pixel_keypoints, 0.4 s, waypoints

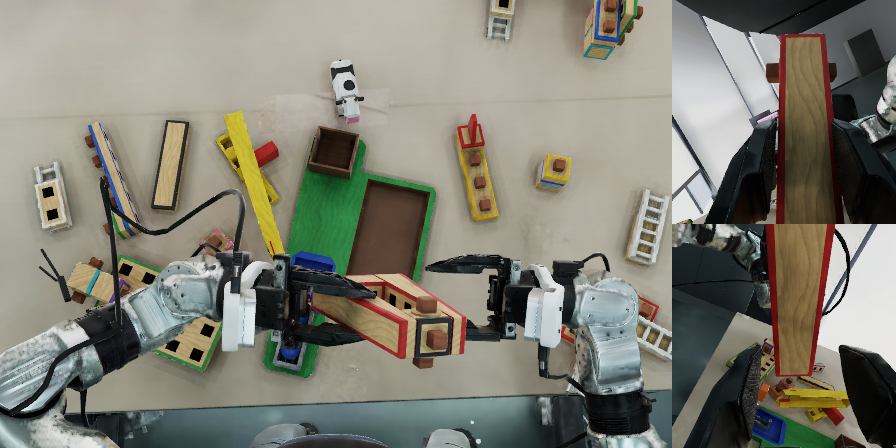R 95 71 713, -99 -3 -12, 5 -99 -13, 50. L 21 80 634, 91 10 -40, -5 99 14, 31. Camera 928, 0 -31 -95

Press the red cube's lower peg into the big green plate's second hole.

R709614503590667504594555503 L407609499524656492525623500
